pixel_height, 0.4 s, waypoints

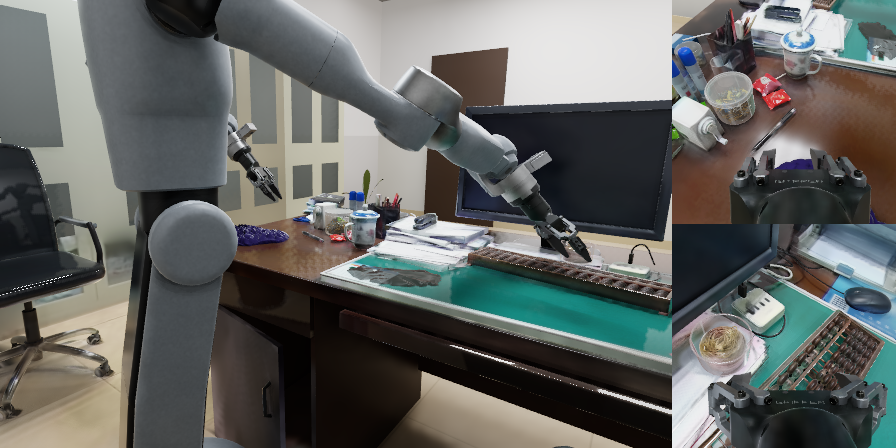R 534 262 865, 63 74 -23, -12 -20 -97, 102. L -191 195 1318, 63 75 -22, -33 0 -94, 45. Camera 313, 0 21 98, 100 0 0

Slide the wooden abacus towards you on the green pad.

R576269030500499500500 L277197118500500500501
